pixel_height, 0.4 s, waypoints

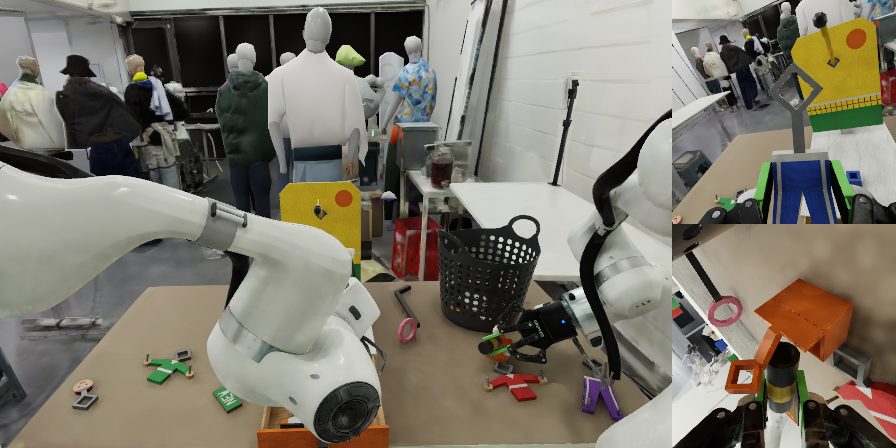R 325 552 747, -86 49 15, 32 74 -59, 27. L -72 340 626, -26 10 96, 95 22 23, 49. Camera 611, -1 34 94, 100 2 0

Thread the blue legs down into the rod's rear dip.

R492345058500500500473 L318261305538526482460
